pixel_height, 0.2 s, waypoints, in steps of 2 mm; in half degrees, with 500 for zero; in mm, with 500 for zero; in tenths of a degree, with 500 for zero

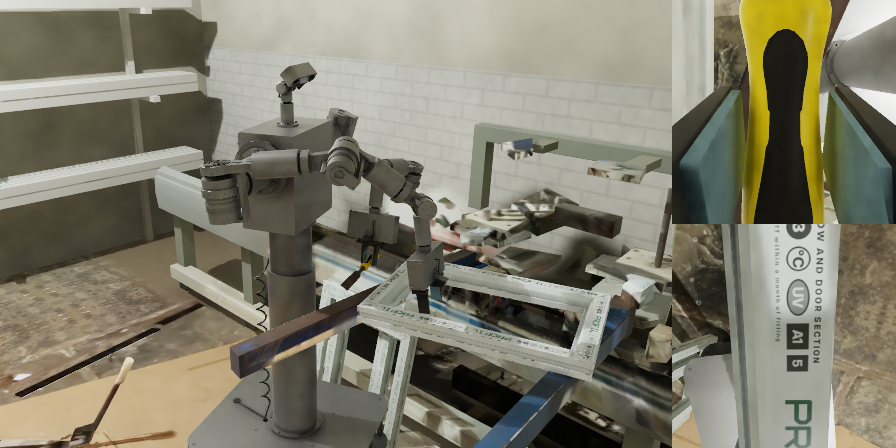R 257 771 1491, 14 99 -7, -48 0 -87, 82. L 104 763 1758, -11 97 -21, -90 0 43, 27. Base. Camera 1840, 0 34 94, 100 0 0

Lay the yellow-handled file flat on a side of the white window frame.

R430302535500500500501 L381260538501504500473 B500500500
